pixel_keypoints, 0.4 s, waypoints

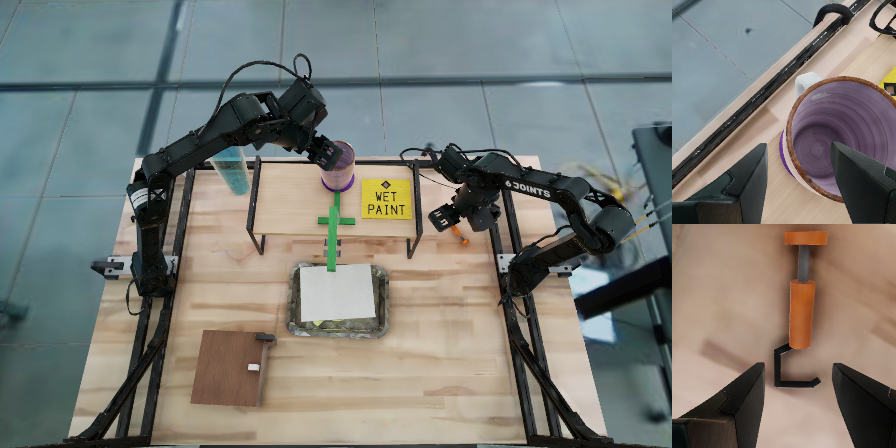R 321 -21 1094, 0 39 92, -87 46 -19, 36. L -38 -179 919, 43 -3 90, 72 61 -33, 34. Camera 1038, -1 -42 -91

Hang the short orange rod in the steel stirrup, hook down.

R632459498629484497610500495 L455369500493393499474371501
